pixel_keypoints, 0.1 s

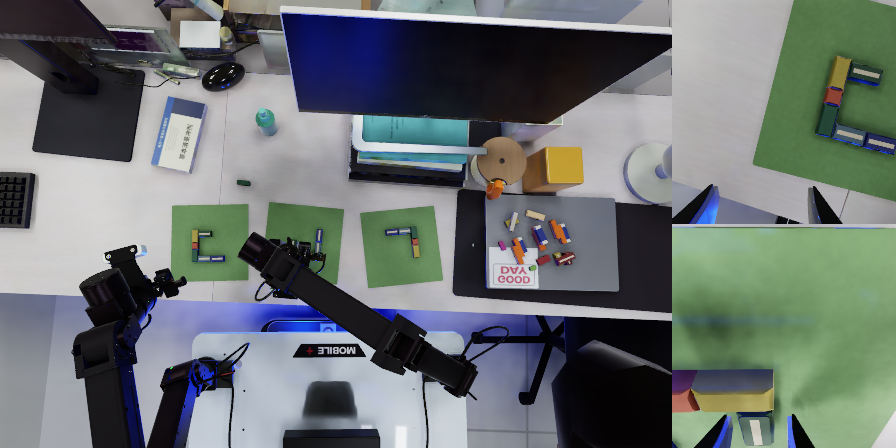R -110 58 933, 0 -16 99, -100 -9 -2, 27. L -390 114 811, -13 -31 94, 96 -26 4, 44. Camera 958, 3 -9 -100

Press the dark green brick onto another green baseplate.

R449553479467536482445532482 L300621500336572500306585500
